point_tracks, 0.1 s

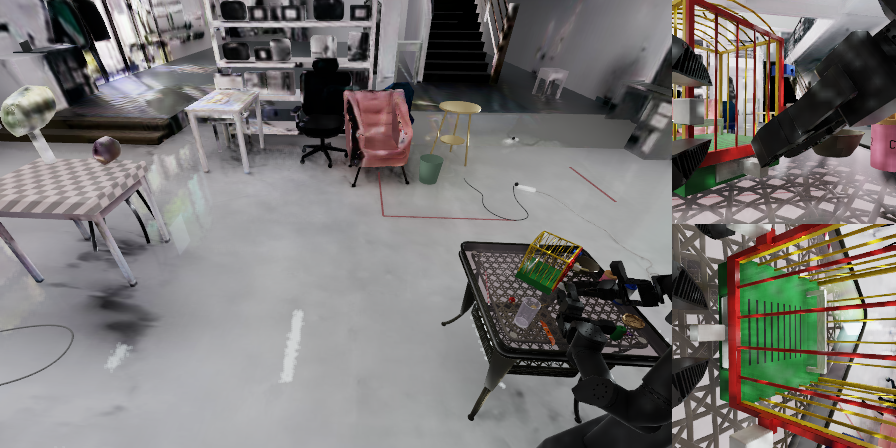R 1027 274 1342, -53 9 85, 77 -38 52, 39. L 947 264 1284, 35 -55 76, 0 81 58, 45. Camera 1055, 0 -81 -59
0: (608.3, 289.8, 1.241)
1: (570.6, 290.6, 1.327)
2: (575.6, 284.0, 1.357)
10: (570.8, 309.6, 1.193)
11: (561.0, 293.0, 1.303)
12: (567.8, 282.2, 1.265)

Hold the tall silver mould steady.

0: (618.5, 295.0, 1.218)
1: (579.3, 295.6, 1.301)
2: (583.8, 288.3, 1.334)
10: (570.3, 309.4, 1.194)
11: (560.2, 292.8, 1.304)
12: (567.0, 281.9, 1.266)
